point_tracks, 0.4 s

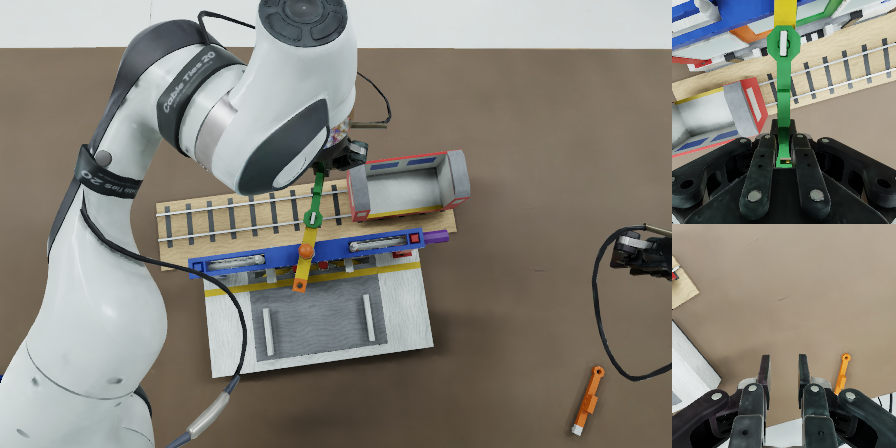R 390 53 618, -1 15 99, 93 36 -4, 23. L -21 -85 692, 1 23 97, -99 -15 4, 12. Camera 873, 1 -15 -99
0: (699.5, 256.4, 0.500)
1: (613.3, 258.0, 0.619)
2: (643.8, 269.4, 0.617)
10: (318.3, 133.1, 0.576)
11: (311.1, 165.7, 0.693)
12: (332.5, 168.7, 0.692)

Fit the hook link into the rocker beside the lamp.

0: (699.6, 256.4, 0.499)
1: (613.5, 258.1, 0.619)
2: (643.6, 269.3, 0.617)
10: (318.2, 131.9, 0.570)
11: (314.2, 164.6, 0.688)
12: (327.5, 166.6, 0.687)
